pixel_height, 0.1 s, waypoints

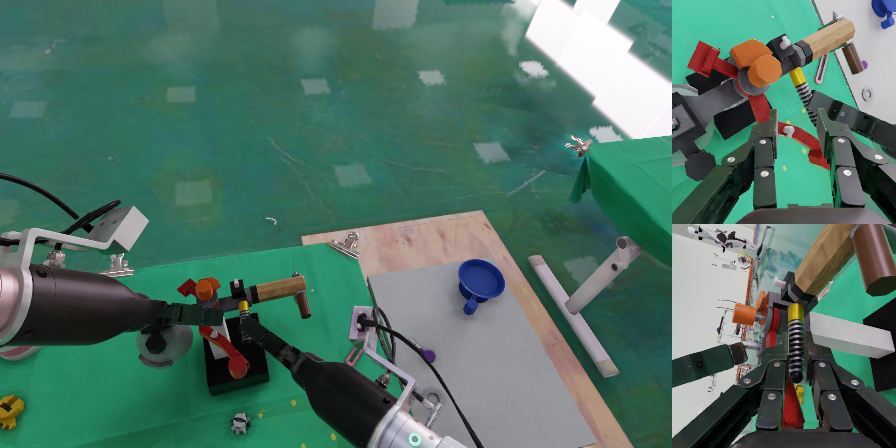R -80 554 277, -74 23 63, 37 92 10, 13. L -136 508 267, 50 78 38, 86 -45 -23, 32. Camera 763, 6 75 65, 100 -7 0

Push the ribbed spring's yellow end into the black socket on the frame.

R250328209500500499487 L205317255500500501501
